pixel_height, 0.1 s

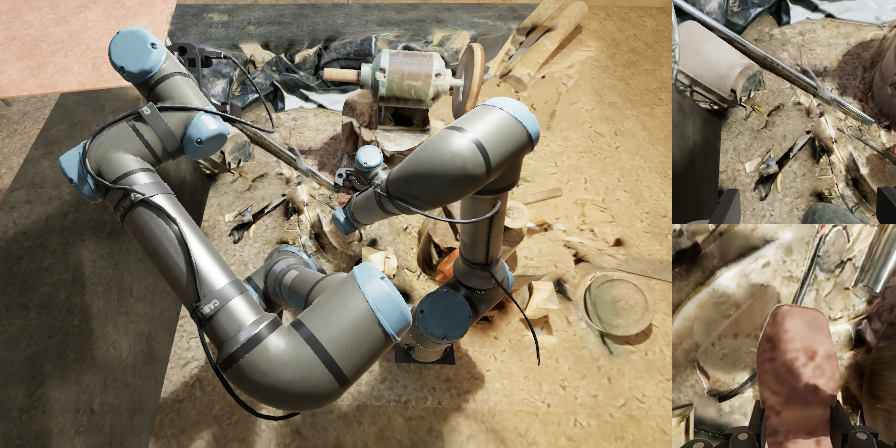R 89 1071 647, -3 99 14, 24 -13 96, 42. L -273 608 585, 4 89 46, 100 -1 -6, 88. Camera 1206, 1 88 47, 100 -1 0

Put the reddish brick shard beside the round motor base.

R380205124501467495460 L215122597500500500501
